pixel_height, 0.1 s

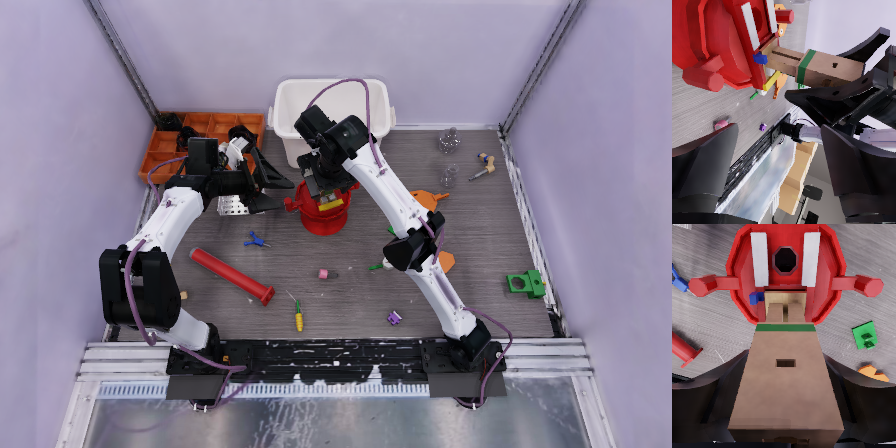R -15 771 530, -16 93 34, 92 1 39, 63. L -129 751 511, 82 44 37, 45 -89 6, 86. Camera 968, 0 87 49, 100 0 0

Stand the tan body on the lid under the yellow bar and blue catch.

R331192206502500498512 L281193217500500500501
